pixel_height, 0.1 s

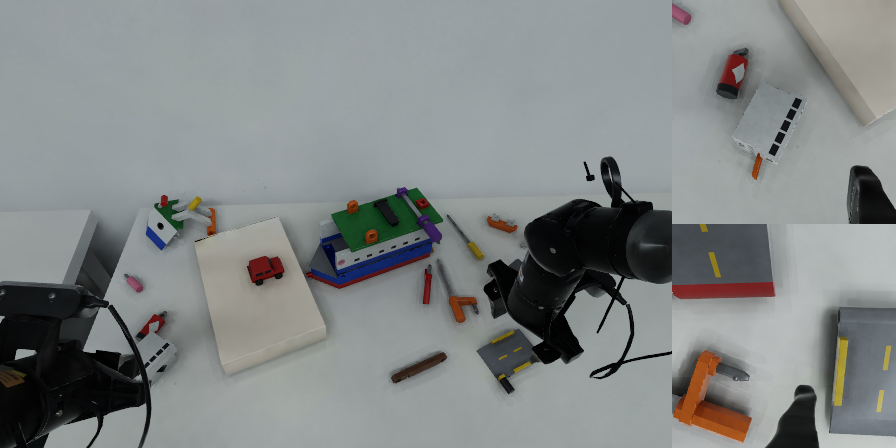R 239 528 284, 8 99 7, 42 3 -91, 68. L -234 409 189, 9 78 61, 99 -1 -13, 15. Camera 585, -2 73 68, 100 3 0

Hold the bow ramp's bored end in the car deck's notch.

R521337055497502500500 L121365177500500500501
